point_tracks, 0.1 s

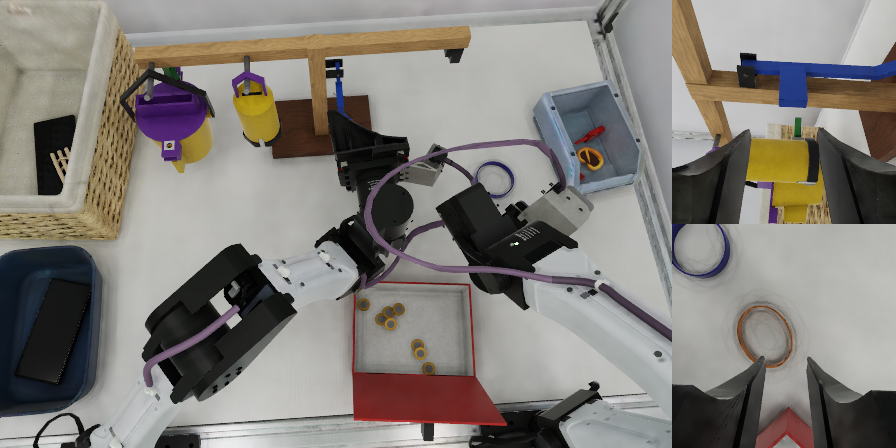R 258 43 761, 52 -19 84, 67 70 -25, 30. L 8 -144 749, -14 -94 32, 10 31 95, 51. Camera 811, -1 -33 -94
0: (484.8, 274.0, 0.661)
1: (493.9, 240.7, 0.768)
2: (518.4, 264.2, 0.755)
10: (353.4, 201.9, 0.711)
11: (343.6, 138.6, 0.782)
12: (339.3, 115.4, 0.715)

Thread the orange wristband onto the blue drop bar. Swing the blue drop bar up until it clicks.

0: (485.2, 273.2, 0.659)
1: (495.9, 239.3, 0.764)
2: (520.5, 262.9, 0.752)
10: (353.4, 206.9, 0.718)
11: (346.1, 143.7, 0.790)
12: (344.8, 120.8, 0.724)
